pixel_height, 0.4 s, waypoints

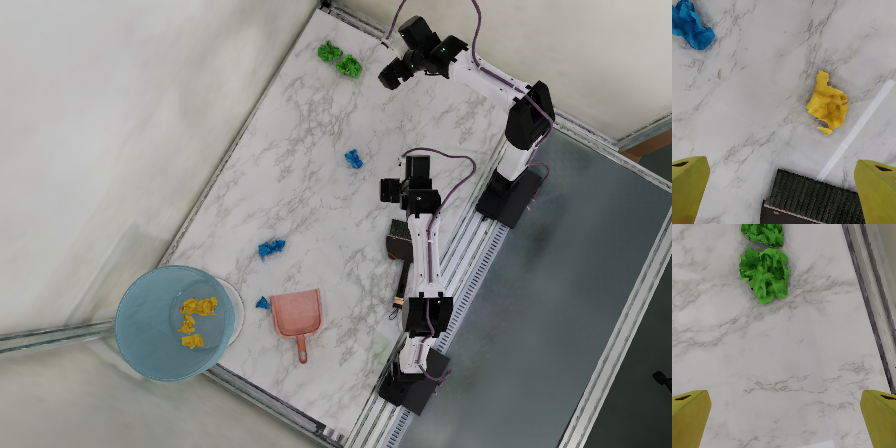R 162 1195 615, -36 87 34, 69 0 73, 88. L 182 1210 268, -5 94 34, 100 4 3, 81. Camera 1344, 0 99 14, 100 0 0

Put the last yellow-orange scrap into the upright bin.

R394066149500500500501 L415185088486510496499
